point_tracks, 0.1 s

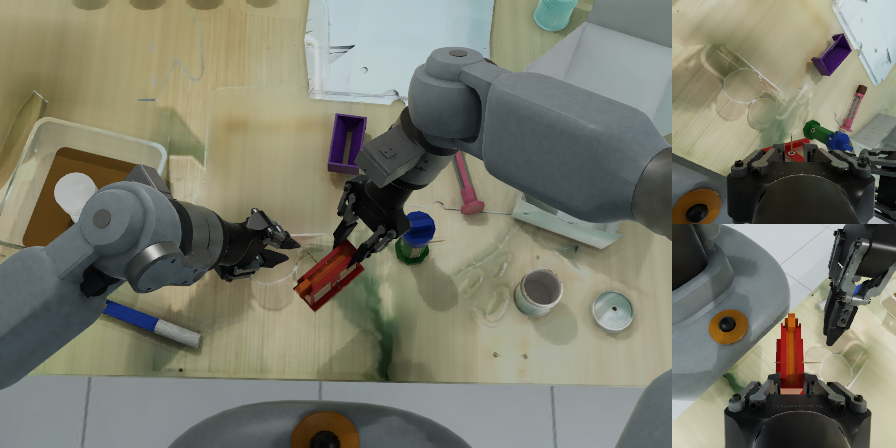R 11 40 1127, -37 59 71, -66 -71 25, 26. L -59 34 1113, 48 9 87, 66 -69 -30, 22. Camera 1251, 0 -32 -95
0: (383.2, 197.7, 1.041)
1: (356.8, 268.4, 1.121)
2: (333.0, 242.5, 1.132)
10: (233.7, 244.3, 1.009)
11: (299.8, 239.3, 1.107)
12: (278.5, 262.0, 1.119)

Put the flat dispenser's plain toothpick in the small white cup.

0: (381.6, 196.3, 1.041)
1: (348.1, 259.4, 1.124)
2: (337.8, 248.1, 1.129)
10: (233.7, 244.2, 1.009)
11: (299.9, 239.0, 1.107)
12: (278.3, 262.0, 1.119)
